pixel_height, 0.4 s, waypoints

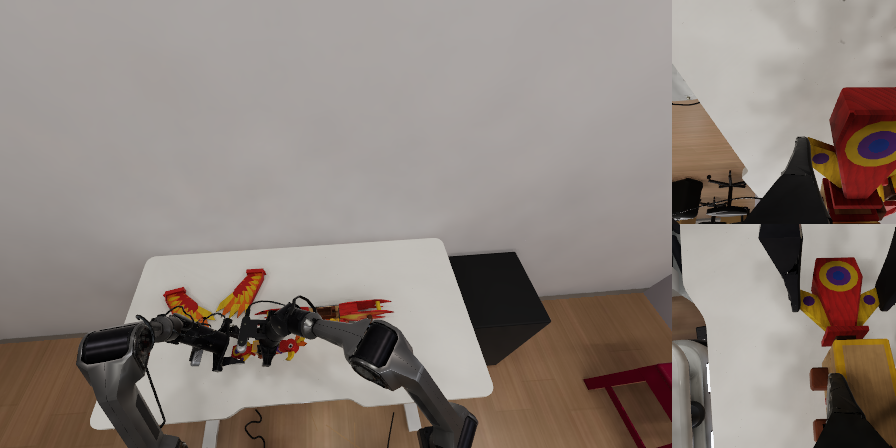R -223 926 311, -44 90 3, 0 -3 100, 31. L -294 975 312, 57 82 2, 1 -3 100, 61. Camera 1073, -1 77 63, 100 1 0

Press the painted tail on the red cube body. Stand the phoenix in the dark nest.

R262345147500500500469 L243350098500499501459
